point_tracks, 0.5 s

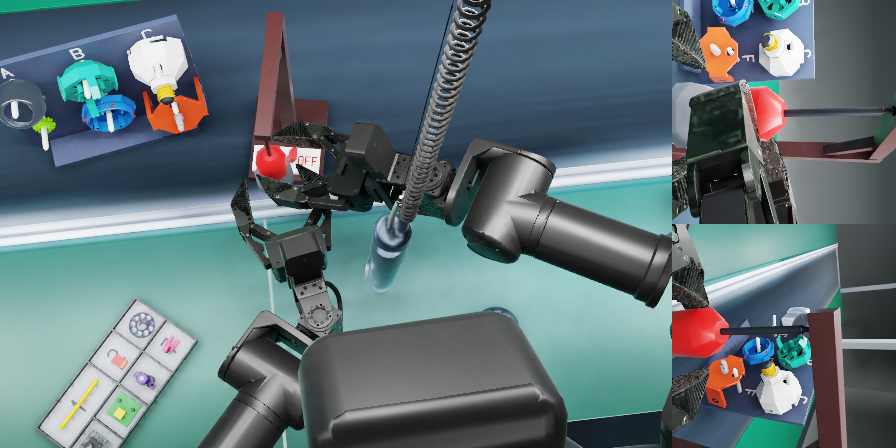R -96 -92 1059, -88 -20 42, 33 -90 26, 57. L -96 -78 1106, -30 -85 42, 95 -28 11, 76. Camera 1217, 0 -29 -96
0: (343.7, 173.2, 1.009)
1: (257.1, 182.9, 1.049)
2: (277.0, 133.9, 1.070)
10: (293.2, 241.5, 1.055)
11: (301.6, 161.2, 1.111)
12: (238.3, 179.4, 1.100)

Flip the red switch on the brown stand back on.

0: (375.1, 162.1, 1.000)
1: (287.3, 187.4, 1.033)
2: (297.2, 135.0, 1.055)
10: (289.2, 278.4, 1.031)
11: (301.5, 195.0, 1.088)
12: (236.1, 211.7, 1.078)
